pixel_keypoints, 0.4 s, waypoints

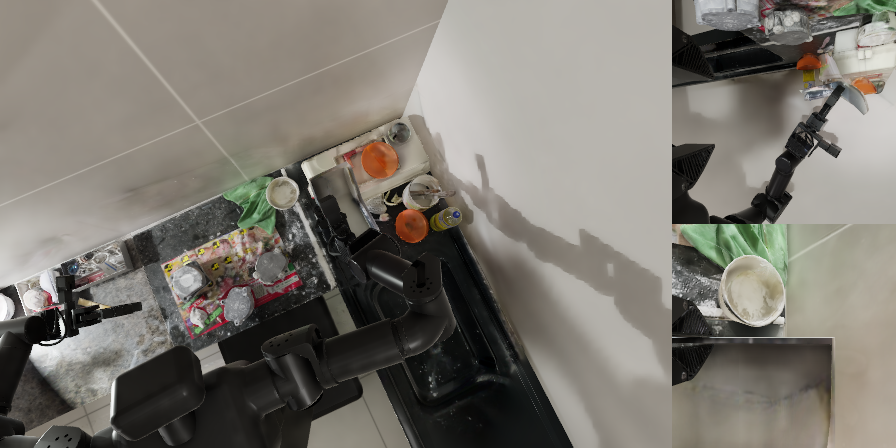R -49 -50 1327, -33 -44 83, 89 -43 13, 5. L -583 243 1212, 99 -16 5, 4 -6 -100, 54. Camera 1490, 0 -14 -99

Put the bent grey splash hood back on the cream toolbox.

R487464504474440502478436501 L258636500
